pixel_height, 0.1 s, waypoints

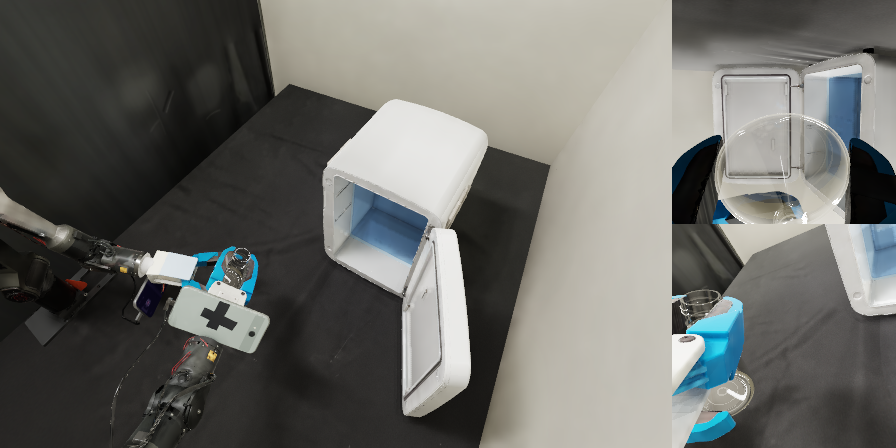R -207 648 369, 16 24 96, 85 45 -26, 32. L -243 739 364, 97 22 -13, 13 1 99, 87. Camera 874, 0 82 58, 100 0 0

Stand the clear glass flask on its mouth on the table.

R240258225501500501468 L234278134500499500460
